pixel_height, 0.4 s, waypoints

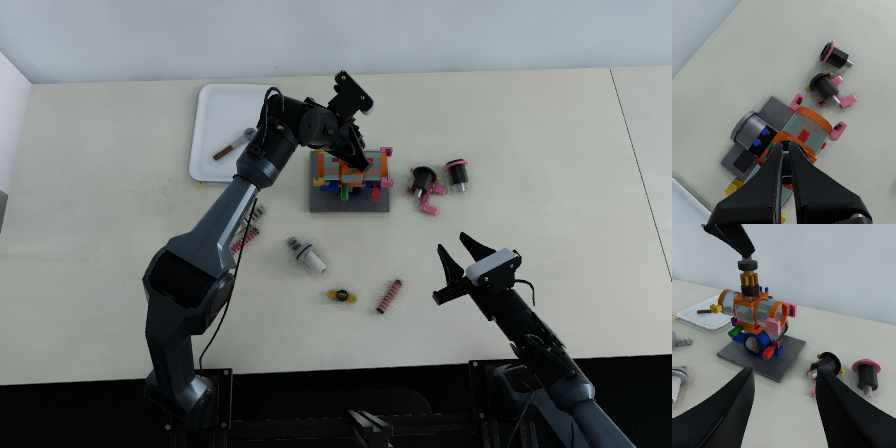R 217 786 243, -44 25 86, 89 1 45, 41. L 44 743 435, 48 79 38, 62 0 -78, 8. Camera 993, 1 94 34, 100 -1 0

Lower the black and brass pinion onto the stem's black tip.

R454246207500500500501 L356139243500502501492
